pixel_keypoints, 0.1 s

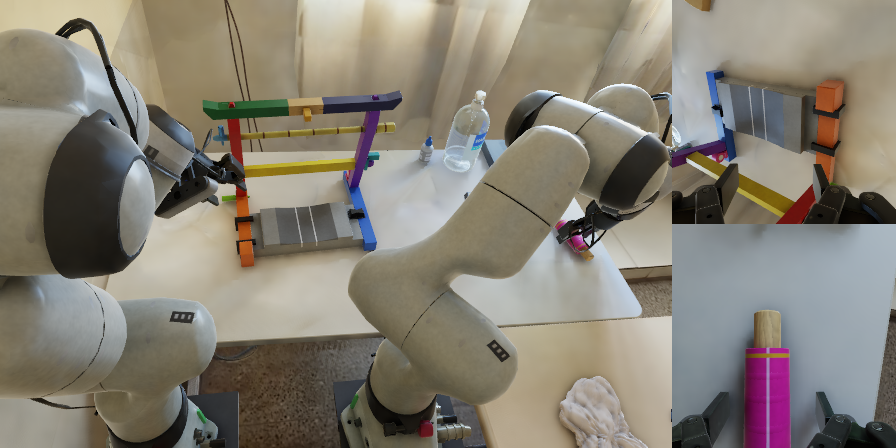R 618 34 1253, -15 46 88, 95 -20 26, 74. L -221 -63 990, 38 32 87, -88 42 23, 66. Camera 922, 7 -67 -74

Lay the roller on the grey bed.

R763487498720525498746515497 L357419500376469501412440499
